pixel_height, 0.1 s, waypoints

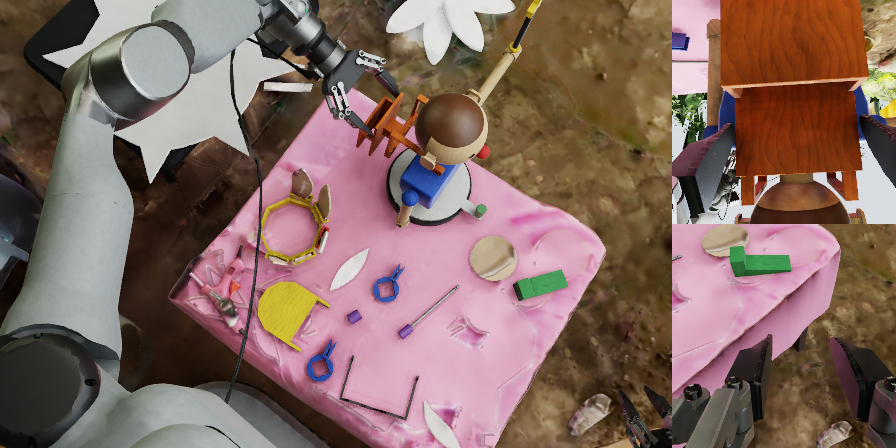R 466 1123 26, -13 68 72, 98 0 18, 41. L 83 1090 481, 69 53 -49, 57 1 82, 78. Camera 1275, 0 97 26, 100 0 0

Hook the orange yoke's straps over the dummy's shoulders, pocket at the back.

R635394152500500500499 L389117183500500501459
